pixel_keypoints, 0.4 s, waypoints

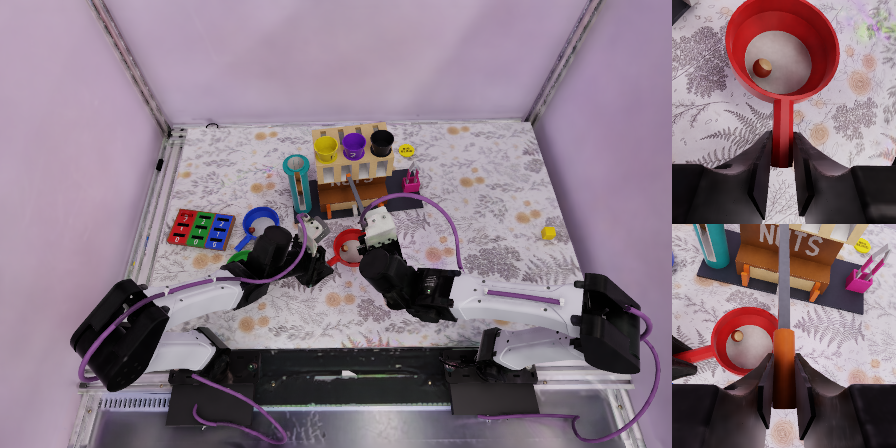R 85 39 882, -21 -62 76, 94 -34 -2, 18. L -23 100 961, 76 -13 64, 60 53 -60, 17. Camera 967, -2 -50 -86

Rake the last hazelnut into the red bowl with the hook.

R556586500534529500543525500 L455621487501604486496596476
